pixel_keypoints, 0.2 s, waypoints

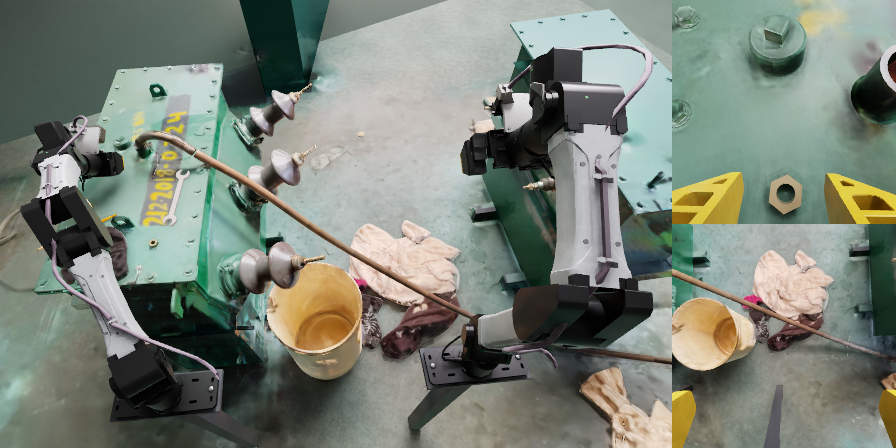R 293 -112 708, -2 11 99, 100 -9 3, 94. L -632 -169 1097, -1 -18 98, 100 -5 0, 42. Camera 836, -2 -56 -83

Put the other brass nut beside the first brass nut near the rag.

R696376500 L253420516291416515266417515
